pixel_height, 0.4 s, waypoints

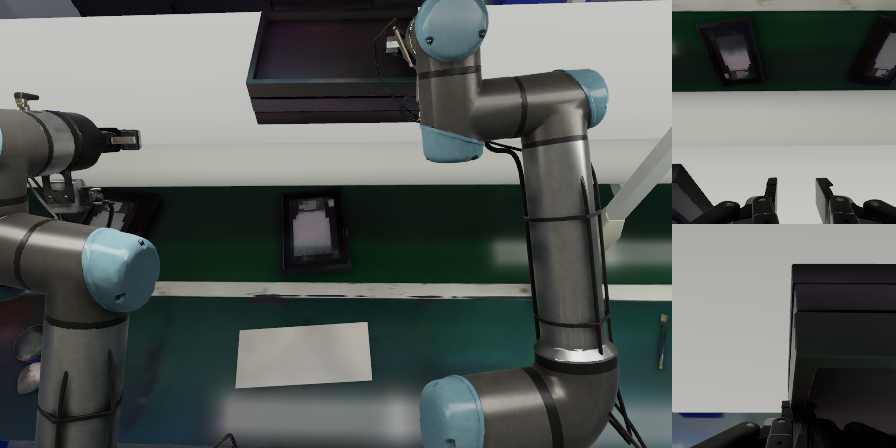R 121 504 677, 2 66 75, -100 -1 4, 12. L -363 507 490, 2 71 70, -100 0 3, 35. Camera 1223, -4 84 53, 100 5 0

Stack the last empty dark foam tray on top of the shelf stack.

R418049713501500500488 L122139716500500500499
